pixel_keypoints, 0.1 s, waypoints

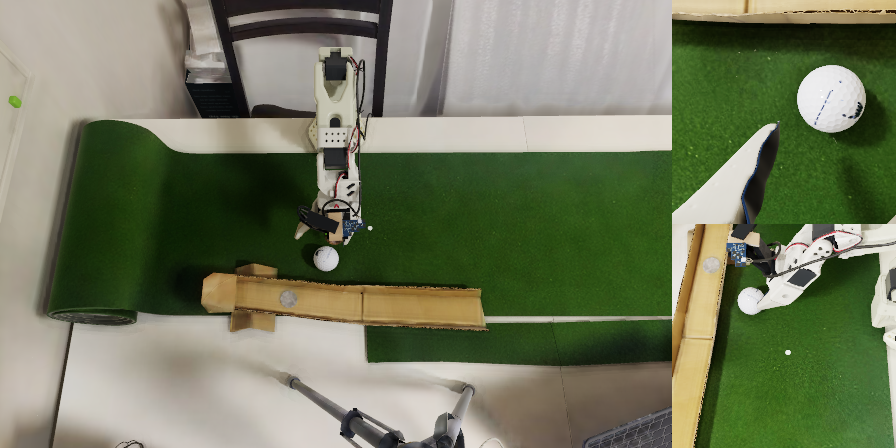R -4 25 801, 3 75 66, -100 4 -1, 70. Camera 834, -1 -33 -94

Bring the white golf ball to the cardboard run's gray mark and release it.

R497434501525521501474523501
